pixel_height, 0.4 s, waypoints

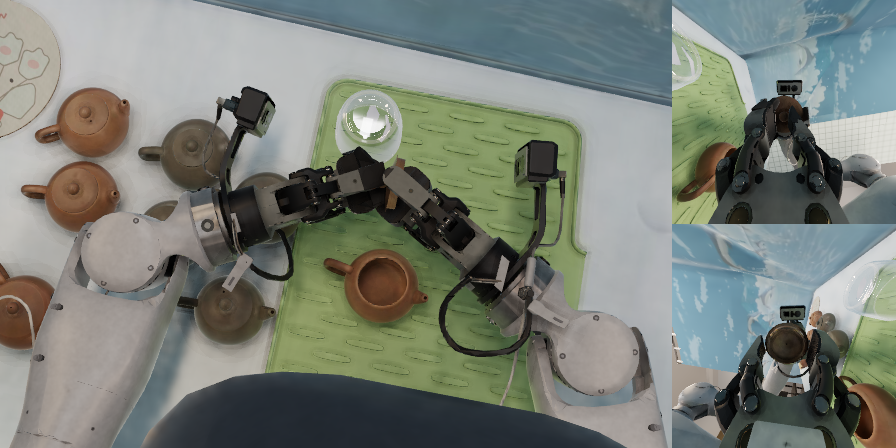R 54 853 239, -74 -9 67, 4 98 17, 61. L 37 853 243, 95 -9 29, -4 -99 -17, 11. Camera 1012, 0 97 22, 100 0 0

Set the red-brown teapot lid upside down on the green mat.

R392180158500500500492 L375176159500500500513
